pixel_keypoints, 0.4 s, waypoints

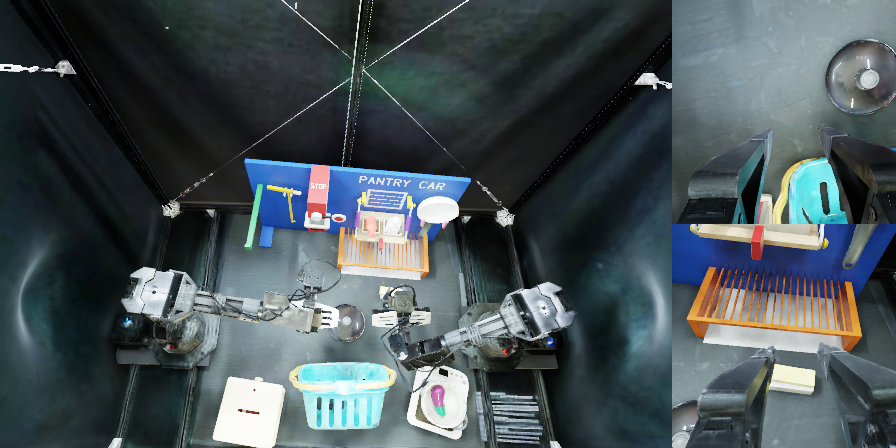R 171 187 1099, 1 -63 78, 100 -4 -4, 32. L -74 252 1073, -3 16 99, 99 12 1, 35. Camera 1244, 5 -44 -89

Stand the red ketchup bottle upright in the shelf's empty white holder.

R542616555530553506552554509 L444652524456681499434676499
